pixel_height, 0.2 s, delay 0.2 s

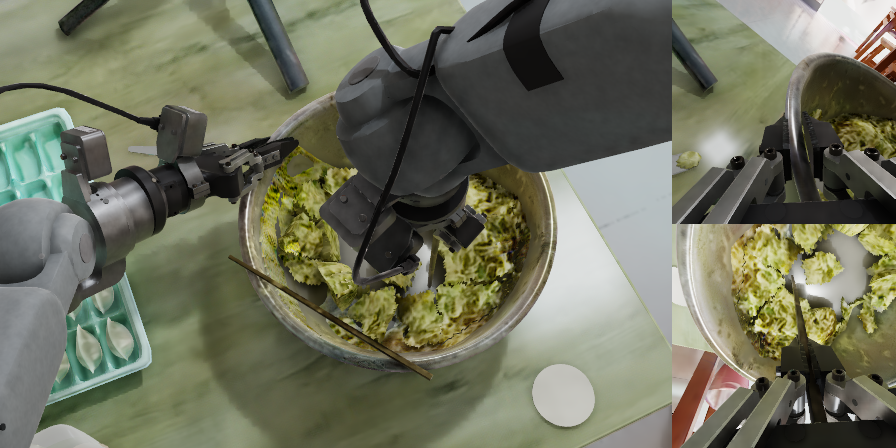R 102 892 394, 19 96 20, -71 -1 71, 6. L -53 955 518, 72 41 56, 69 -53 -49, 11. Camera 1065, 0 91 41, 100 0 0

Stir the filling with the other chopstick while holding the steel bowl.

R443179173510494498494 L285144110500500500489
